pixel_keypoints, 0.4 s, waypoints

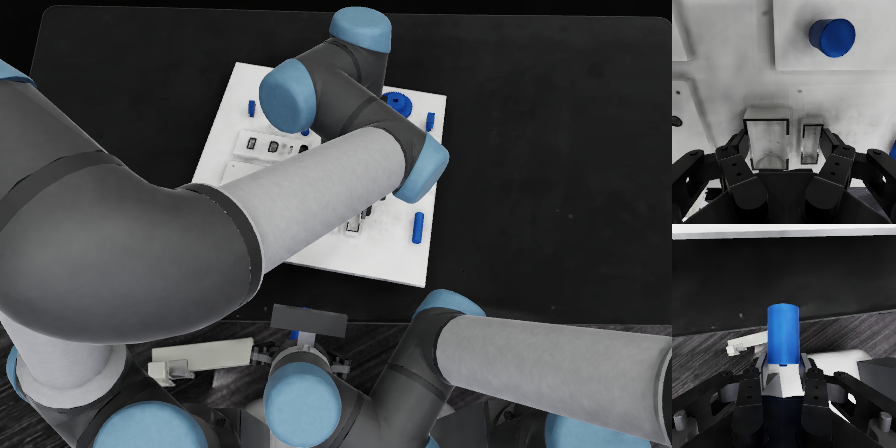R -52 183 906, -6 1 100, 99 16 6, 31. L 5 -28 963, -9 74 67, 98 17 -6, 69. Camera 971, 1 -36 -93

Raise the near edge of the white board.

R456604574456588566469591563 L511377500519476501488469499
